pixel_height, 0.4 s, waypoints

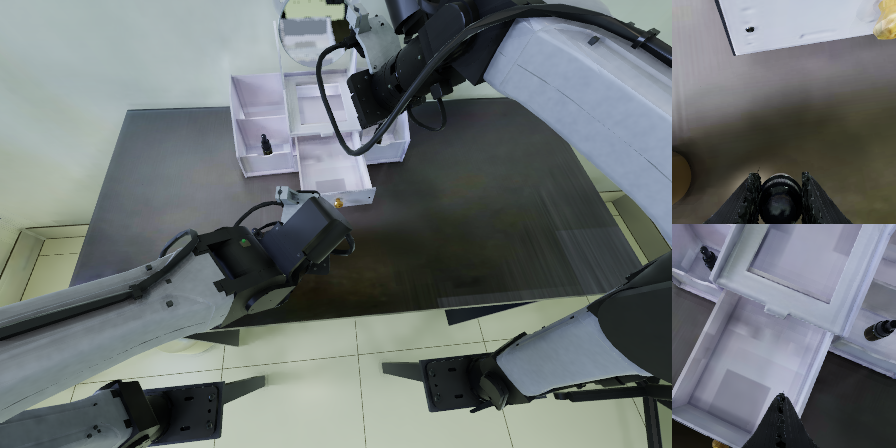R 54 318 364, -32 82 47, 85 4 52, 0. L -33 476 197, 12 83 55, 99 -10 -8, 22. Camera 568, 4 90 44, 100 -4 0

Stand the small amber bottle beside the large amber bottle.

R363123226493503492500 L307241075512492510493
